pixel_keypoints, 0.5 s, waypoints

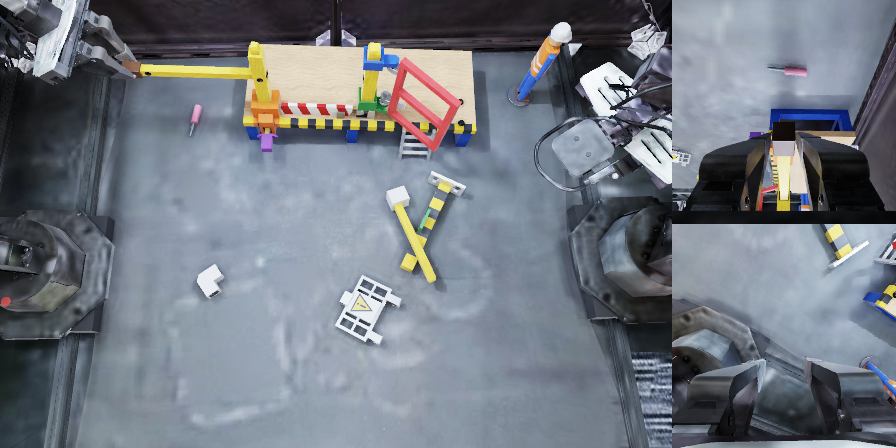R 336 -86 635, -1 30 95, -49 -83 26, 32. L -313 -235 733, 50 30 81, 4 -94 33, 17. Camera 787, 0 -31 -95

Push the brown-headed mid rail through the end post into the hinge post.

R814330498768424499746381498 L229190500306259496303276504
